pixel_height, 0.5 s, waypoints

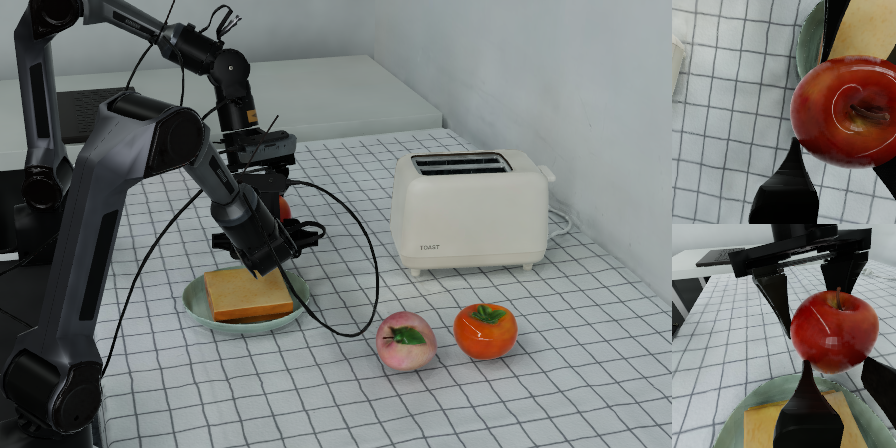R -102 588 1295, -7 36 93, 100 1 8, 47. L -119 584 1370, 18 95 -27, -91 6 -42, 60. Camera 679, 0 40 92, 100 0 0

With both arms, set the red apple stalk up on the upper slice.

R245272079500506499501 L241244086499505500501
